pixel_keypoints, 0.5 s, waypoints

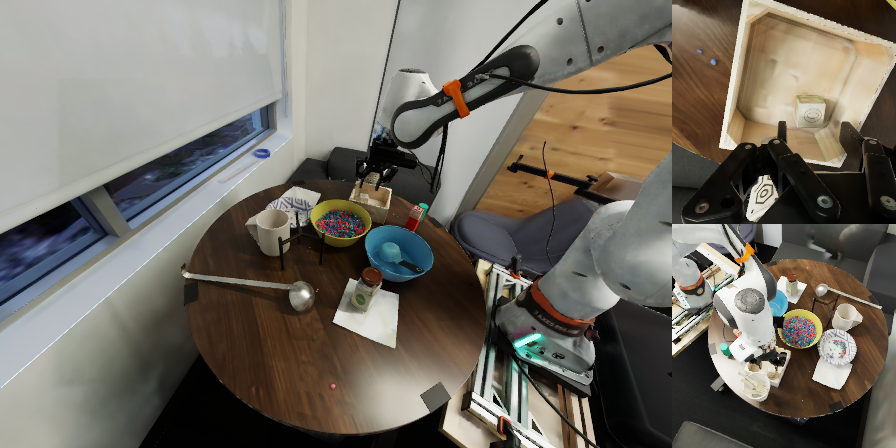R 114 -130 777, -20 68 71, -98 -15 -13, 54. Camera 468, 12 -75 -65

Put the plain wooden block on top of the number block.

R540418540538462536521457539
